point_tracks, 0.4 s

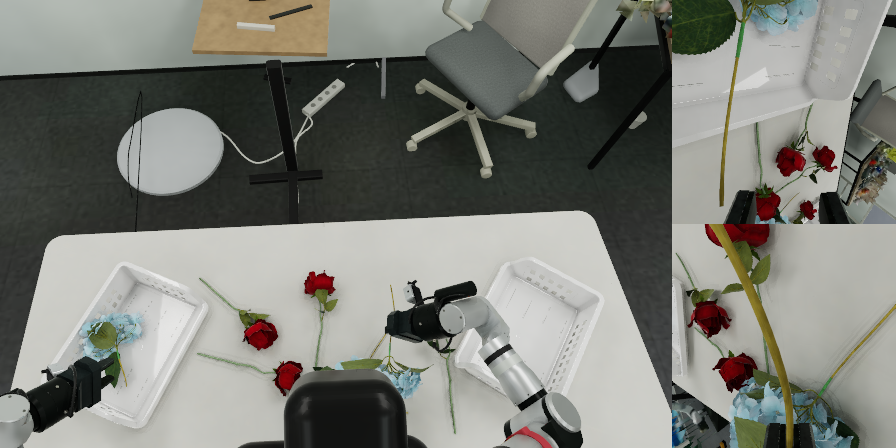R 142 277 1248, -62 31 72, 78 33 53, 2. L -549 355 1161, 40 -20 89, 11 -96 -26, 36. Camera 1417, 0 -46 -89
0: (426.1, 323.7, 1.162)
1: (388.1, 330.3, 1.243)
2: (394.1, 332.0, 1.254)
10: (62.2, 397.6, 1.054)
11: (107.5, 361.5, 1.153)
12: (107.8, 381.7, 1.168)

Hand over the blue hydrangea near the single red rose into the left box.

0: (412.0, 321.6, 1.168)
1: (374.5, 331.6, 1.243)
2: (380.1, 334.0, 1.253)
10: (62.3, 397.6, 1.054)
11: (107.6, 361.3, 1.153)
12: (107.9, 381.8, 1.168)
